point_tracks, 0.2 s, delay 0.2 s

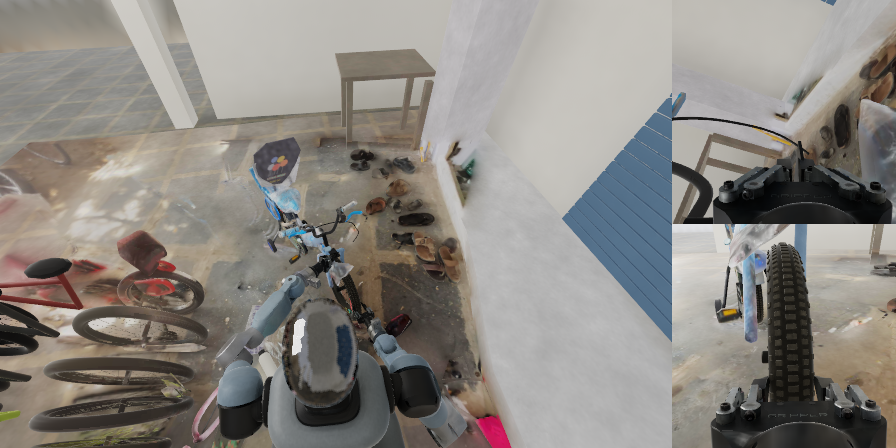R 114 433 1431, -35 -34 87, 92 -30 26, 46. L 8 154 1382, 66 -44 61, 15 87 46, 8. Camera 1670, -3 -67 -74
0: (367.6, 319.8, 1.327)
1: (351.7, 307.5, 1.423)
2: (362.8, 302.8, 1.440)
10: (321.2, 266.2, 1.309)
11: (337.9, 256.1, 1.388)
12: (337.0, 251.5, 1.375)

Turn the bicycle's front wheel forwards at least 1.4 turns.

0: (367.8, 327.1, 1.357)
1: (352.5, 315.5, 1.456)
2: (363.1, 311.0, 1.473)
10: (321.9, 263.1, 1.297)
11: (338.8, 251.6, 1.370)
12: (338.1, 248.4, 1.360)
